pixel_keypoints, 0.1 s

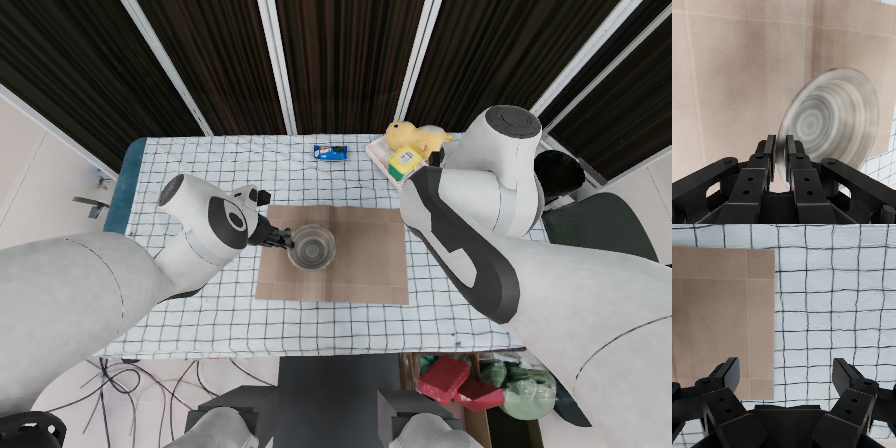R 231 -11 674, 1 38 93, 100 2 -2, 75. L -131 55 763, 48 35 80, 87 -14 -46, 8. Camera 842, 0 -38 -93

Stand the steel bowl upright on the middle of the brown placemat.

R616458500578493500617494500 L441502532472524531466526525
